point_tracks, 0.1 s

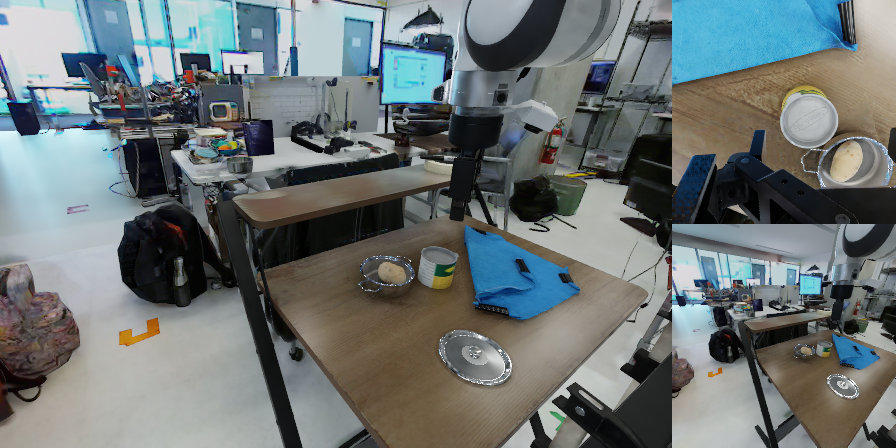R 215 -22 561, 1 91 42, -46 38 -81, 85. Camera 361, 4 -90 -43
0: (472.6, 139.9, 0.511)
1: (465.5, 201.2, 0.604)
2: (456.3, 222.4, 0.519)

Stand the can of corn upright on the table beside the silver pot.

0: (466.0, 150.4, 0.524)
1: (456.7, 208.6, 0.619)
2: (448.4, 230.4, 0.532)
